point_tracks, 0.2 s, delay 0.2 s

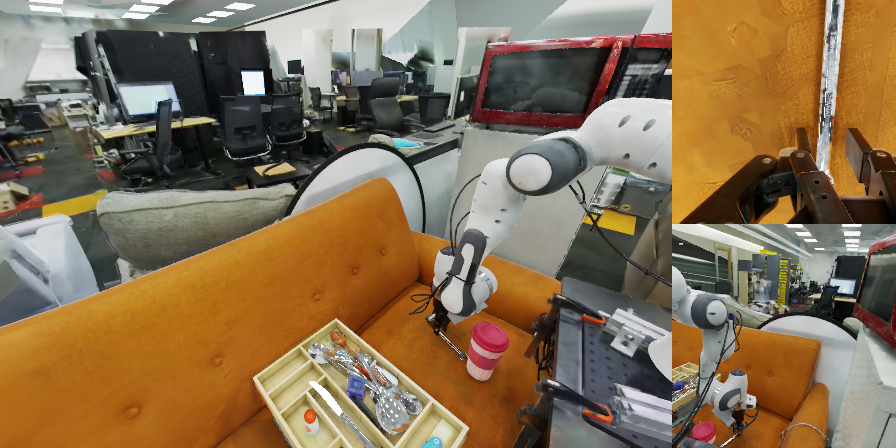R 381 383 981, 7 88 46, -90 26 -36, 32. Camera 907, -3 -87 -50
0: (444.4, 304.6, 0.926)
1: (445.9, 326.3, 0.991)
2: (435.2, 332.0, 0.972)

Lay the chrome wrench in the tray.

0: (443.1, 306.5, 0.933)
1: (444.5, 327.7, 0.998)
2: (433.8, 333.4, 0.980)
